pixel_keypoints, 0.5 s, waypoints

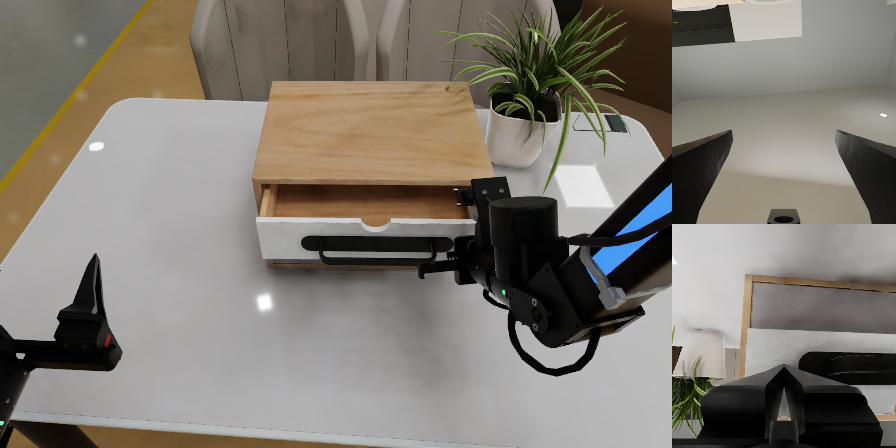R 178 34 671, -9 -18 98, -99 9 -8, 0. L -240 35 399, 2 -74 67, -100 -6 -3, 84. Camera 669, -1 -69 -73

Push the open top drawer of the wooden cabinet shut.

R658522561631495550618497550
